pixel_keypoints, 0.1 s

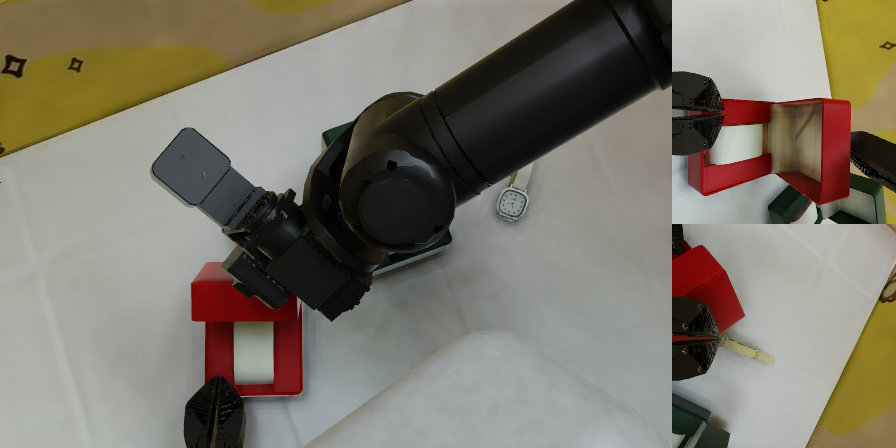R -87 23 903, -27 0 96, 61 -77 17, 0. L -122 169 951, -1 -68 73, 100 -2 -1, 0. Camera 1013, 0 -22 -97

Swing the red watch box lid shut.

R436599488405599490418575490 L374881503394747504375748504
